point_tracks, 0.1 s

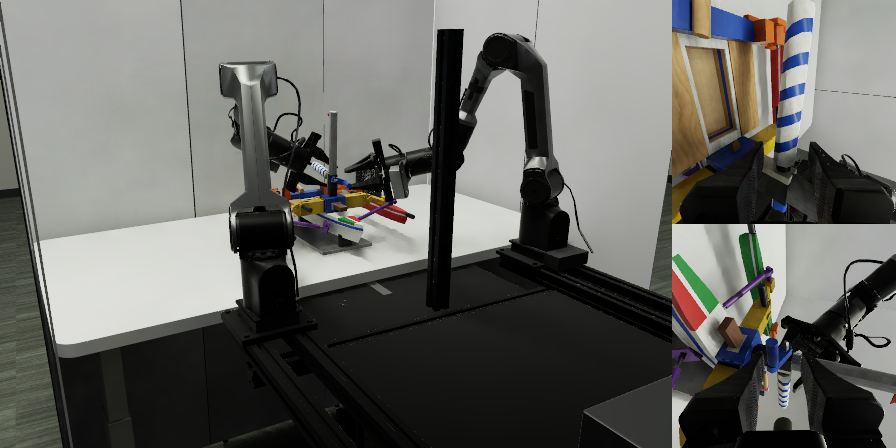R 36 -104 1324, -97 21 11, -24 -89 -39, 32. L -20 -115 1377, 78 36 52, 43 -90 -2, 39. Camera 453, -1 -96 -29
0: (404.8, 165.8, 1.311)
1: (354.8, 188.3, 1.334)
2: (349.5, 167.1, 1.314)
10: (285.1, 153.0, 1.314)
11: (332.8, 163.3, 1.376)
12: (321.9, 186.0, 1.377)

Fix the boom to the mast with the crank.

0: (408.3, 165.1, 1.309)
1: (358.1, 187.7, 1.332)
2: (352.9, 166.3, 1.311)
10: (281.1, 152.1, 1.316)
11: (328.3, 162.2, 1.380)
12: (317.2, 185.3, 1.381)
